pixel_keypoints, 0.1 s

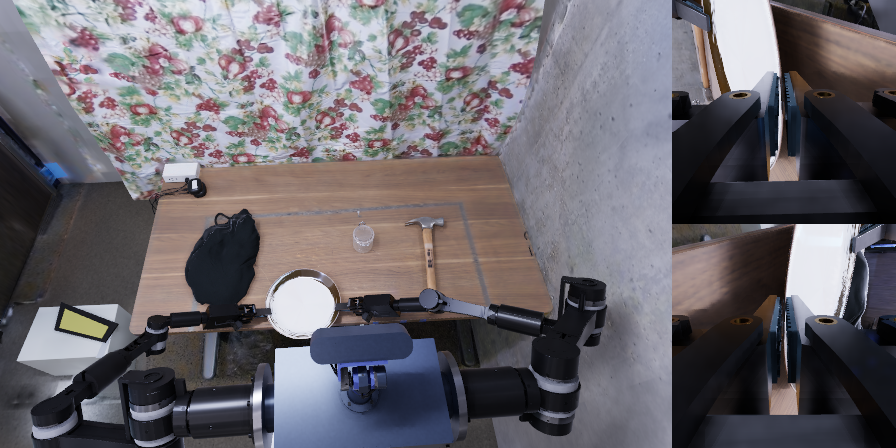R 15 288 1411, -85 14 50, -49 -54 -68, 3. L -240 304 1404, 83 4 55, -46 60 65, 4. Camera 1384, -1 -54 -84

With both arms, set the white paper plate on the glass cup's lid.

R536619487506621485504619490 L395632486428629485430627489
